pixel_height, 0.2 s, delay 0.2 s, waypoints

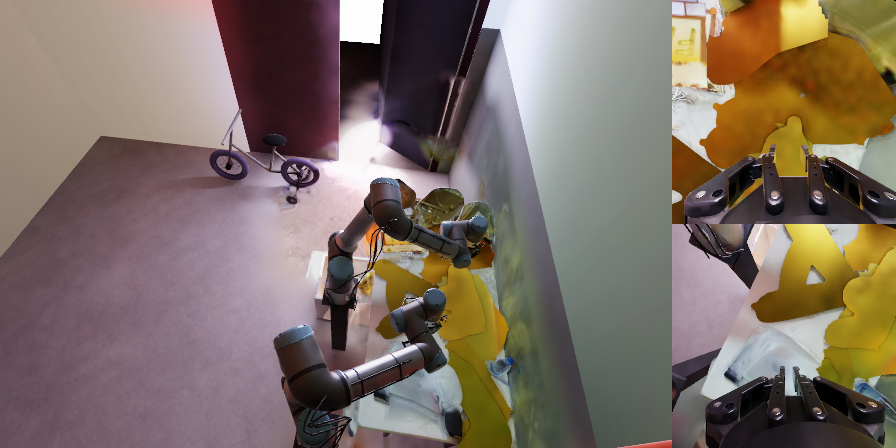R 341 1410 478, 5 100 -8, 95 -2 31, 16. L 623 1551 909, 2 100 -2, 99 -2 10, 42. Camera 1626, 0 81 59, 100 0 0

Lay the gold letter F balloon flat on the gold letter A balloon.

R415309118508529508484 L462261059502507502498
